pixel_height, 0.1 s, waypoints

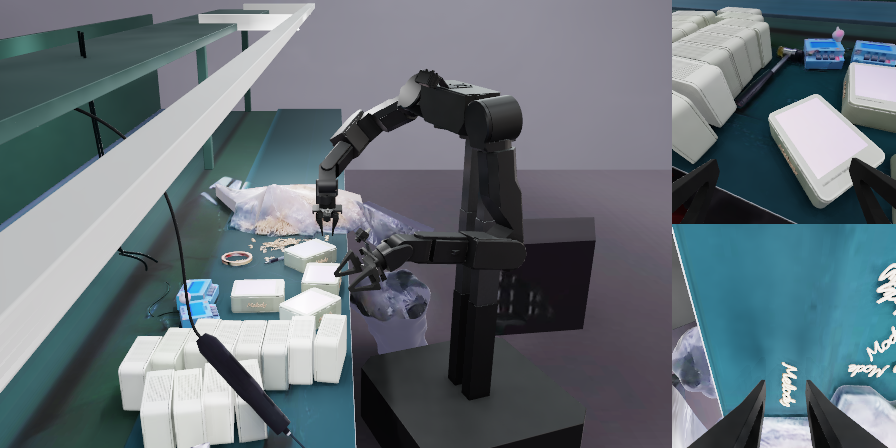R -29 810 2135, 0 100 -1, -100 0 0, 31. L 24 720 1549, -85 40 -34, -36 3 93, 99. Camera 840, 0 34 94, 100 0 0

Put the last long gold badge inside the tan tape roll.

R327235018500504500501 L345281118
